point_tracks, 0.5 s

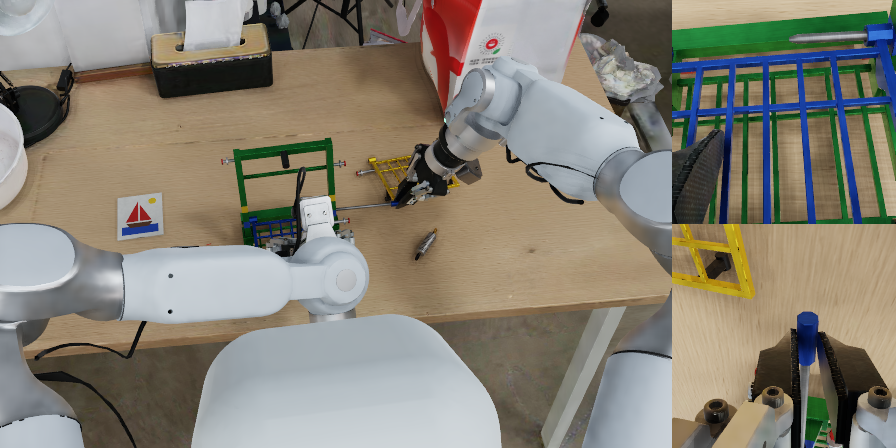R 105 -36 1268, -43 49 76, 16 87 -47, 9. L -46 23 1214, -13 -13 98, 99 -12 11, 80. Camera 1037, 0 -62 -78
0: (437.6, 162.8, 1.177)
1: (397.5, 194.7, 1.275)
2: (400.9, 209.5, 1.262)
10: (314.5, 251.3, 1.096)
11: (338.1, 234.5, 1.219)
12: (275.8, 242.4, 1.208)

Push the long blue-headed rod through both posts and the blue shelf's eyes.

0: (414.1, 164.7, 1.171)
1: (376.2, 199.0, 1.267)
2: (378.5, 209.4, 1.257)
10: (313.9, 251.1, 1.096)
11: (325.0, 236.0, 1.218)
12: (287.9, 240.8, 1.211)
